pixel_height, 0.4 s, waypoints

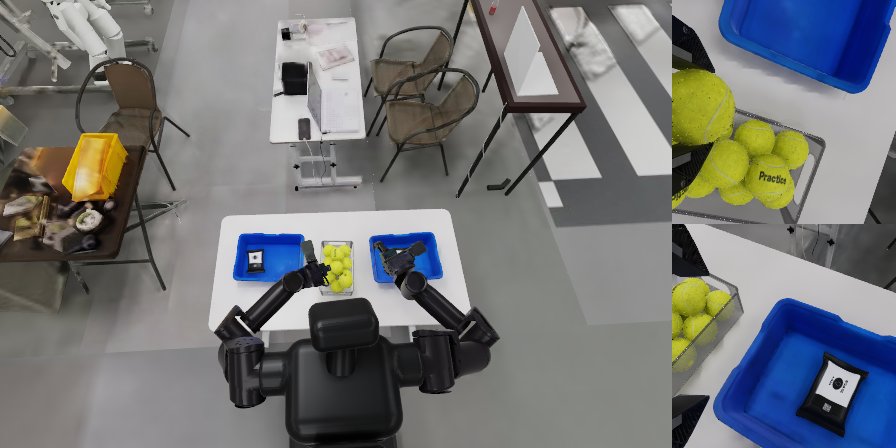R 184 1378 559, -18 89 43, 44 46 -77, 100. L -80 1441 523, 1 93 36, 95 -12 28, 62. Camera 1602, 0 89 46, 100 0 0

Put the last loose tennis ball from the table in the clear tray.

R380258223500500500501 L324277136498552536488
